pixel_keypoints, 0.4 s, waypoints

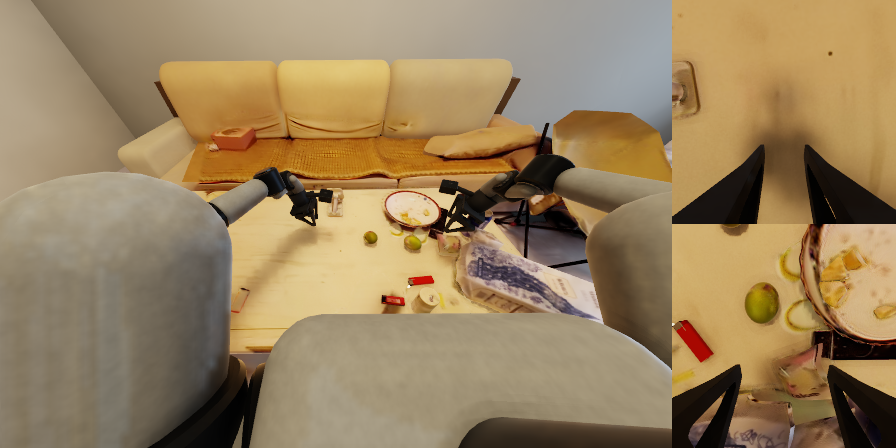R 359 -7 595, -31 52 80, 50 -63 60, 74. L -80 -13 680, 36 68 64, -14 72 -68, 33. Base. Camera 565, -1 -69 -72

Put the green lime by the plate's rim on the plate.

R605492621576535604582506603 L462456500477504494480486505 B501500501
